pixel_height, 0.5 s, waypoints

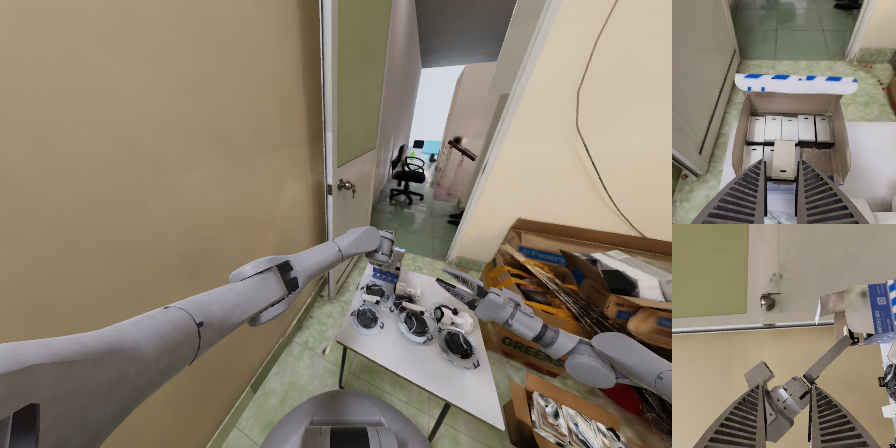R 363 476 462, -70 -11 71, -13 99 2, 43. L 213 573 632, 27 75 61, 91 0 -41, 29. Base. Camera 687, 0 50 86, 100 1 0

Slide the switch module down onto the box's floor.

R444276211500500500502 L386263117501500499501 B500500500
